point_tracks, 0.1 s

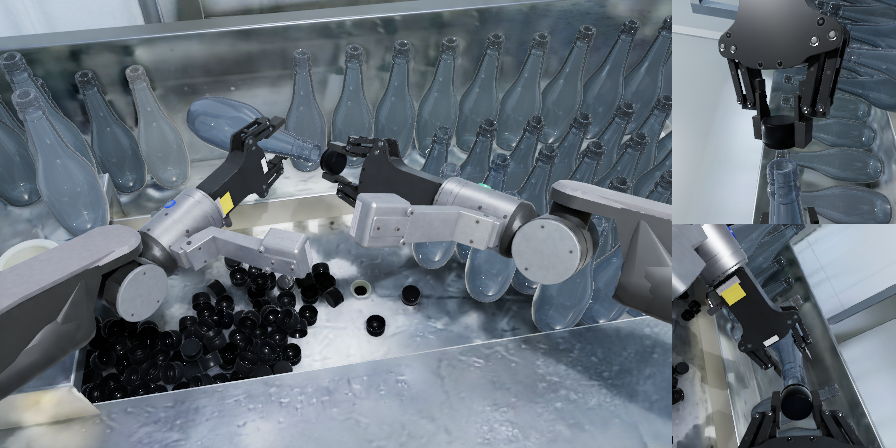R 2 -71 636, -77 -35 53, 21 -93 -31, 28. L -72 -106 693, 54 -63 56, 13 72 69, 36. Camera 746, 0 -64 -77
0: (426.8, 196.8, 0.572)
1: (333.7, 182.7, 0.643)
2: (342.5, 143.1, 0.628)
10: (216.4, 197.3, 0.626)
11: (283.1, 157.7, 0.712)
12: (274.2, 121.2, 0.674)

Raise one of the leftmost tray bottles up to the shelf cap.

0: (416.3, 189.9, 0.576)
1: (326.6, 176.1, 0.648)
2: (332.9, 142.8, 0.636)
10: (216.5, 197.5, 0.626)
11: (280.4, 146.5, 0.699)
12: (277.2, 133.5, 0.686)
